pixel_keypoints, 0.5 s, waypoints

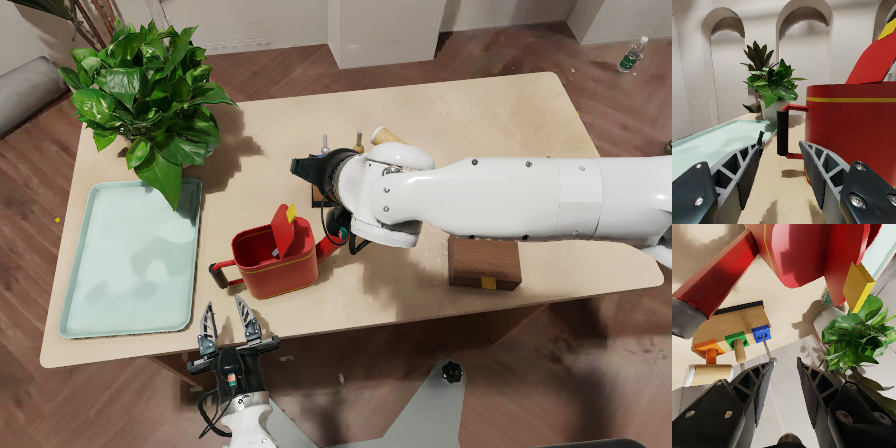R -19 -95 708, -32 -24 92, -92 -16 -36, 28. L -192 141 763, -29 -84 46, 96 -26 14, 41. Camera 817, 0 -48 -88

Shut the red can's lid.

R553454464507476453483447436 L403725500408614500371631500
